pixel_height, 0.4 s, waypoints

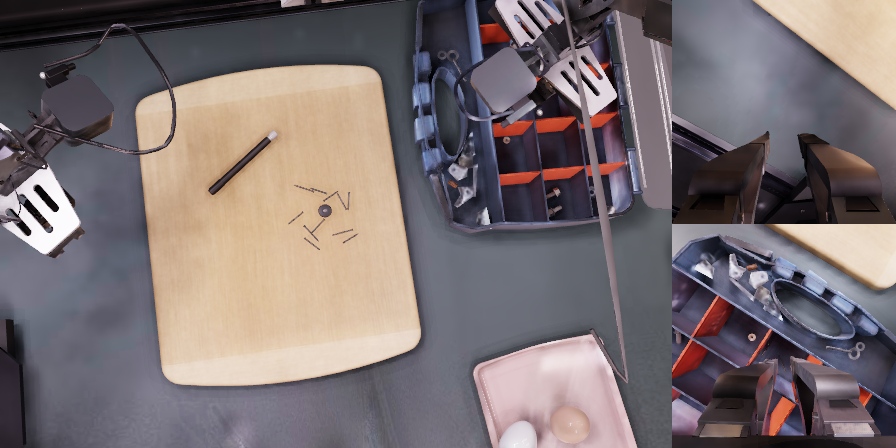R 194 822 274, -26 95 -17, -62 -3 79, 11. L -291 765 142, 0 100 0, 68 0 -73, 21. Camera 888, 0 99 16, 100 0 0

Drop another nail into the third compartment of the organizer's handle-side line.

R514090098499497498501 L048203123500500500501
